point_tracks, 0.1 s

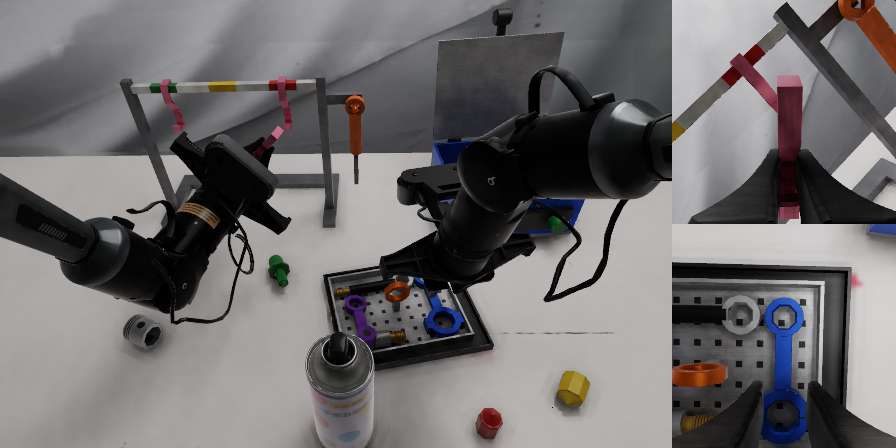R 127 71 532, -1 54 84, 98 -15 11, 24. L -99 -95 583, 35 -69 64, 74 62 27, 9. Camera 480, -5 -73 -68
0: (469.3, 230.2, 0.431)
1: (425.2, 286.3, 0.529)
2: (460.3, 280.3, 0.534)
10: (211.5, 213.0, 0.507)
11: (268.7, 158.6, 0.587)
12: (251.1, 143.6, 0.579)

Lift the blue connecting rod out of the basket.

0: (469.2, 230.1, 0.431)
1: (425.6, 286.4, 0.529)
2: (459.9, 280.5, 0.534)
10: (209.3, 202.6, 0.506)
11: (258.3, 145.6, 0.587)
12: (244.8, 137.6, 0.584)
